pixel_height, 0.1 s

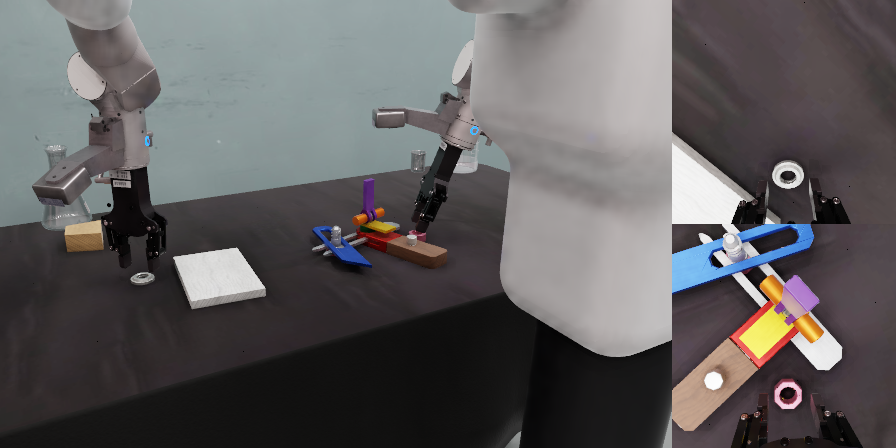R 143 329 940, -34 94 -2, -3 1 100, 42. L -281 337 776, 0 100 0, -95 0 30, 41. Camera 366, 0 34 94, 100 0 0

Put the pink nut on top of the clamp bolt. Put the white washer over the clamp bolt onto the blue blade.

R420224029500500500499 L141266023500500500499
